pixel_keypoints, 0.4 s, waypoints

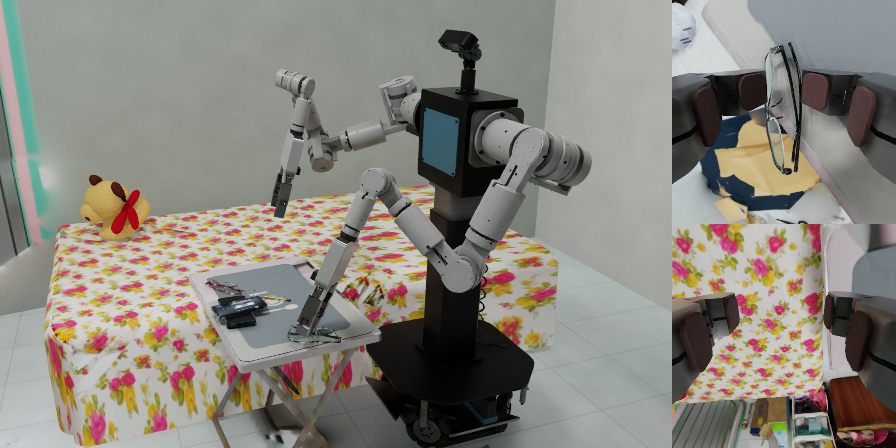R -210 -53 2263, -26 92 29, 16 34 -93, 101. L -85 290 1688, -41 90 15, 26 -5 96, 23. Camera 881, 0 -94 -34

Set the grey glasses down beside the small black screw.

R450431500441471498443485502 L486575489469633487465636491
